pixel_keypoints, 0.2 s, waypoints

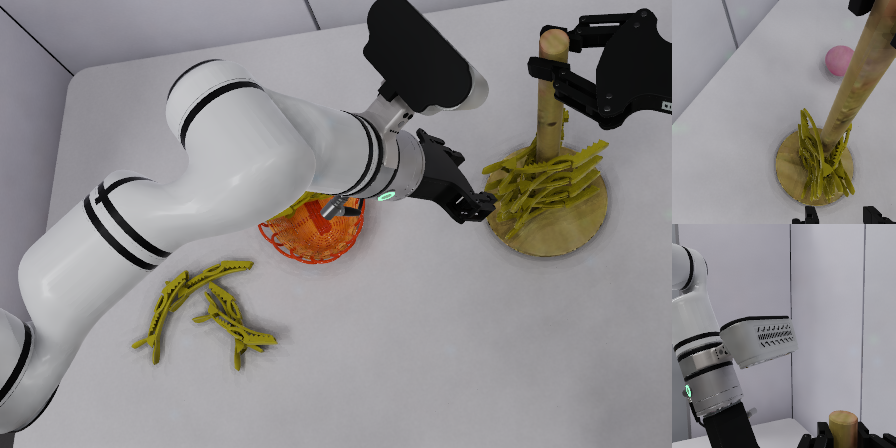R 162 -129 596, -86 -30 41, 41 -89 21, 22. L 120 -39 721, 55 4 83, 52 77 -38, 45. Camera 863, -22 -33 -92

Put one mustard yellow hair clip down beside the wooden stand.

R869299500708262504717230496 L567418500652481499608398502
